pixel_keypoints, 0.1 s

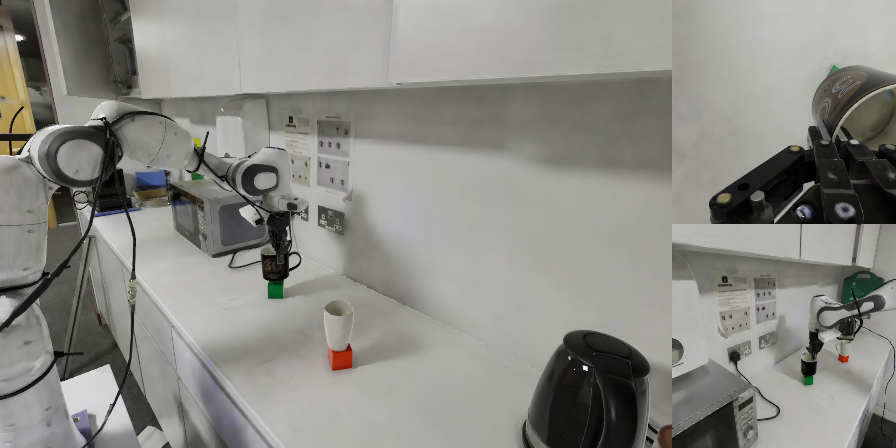R -176 111 1063, -2 95 30, -52 -27 81, 5. Camera 577, 3 -95 -30

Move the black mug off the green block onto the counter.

R443499502445554506443551498
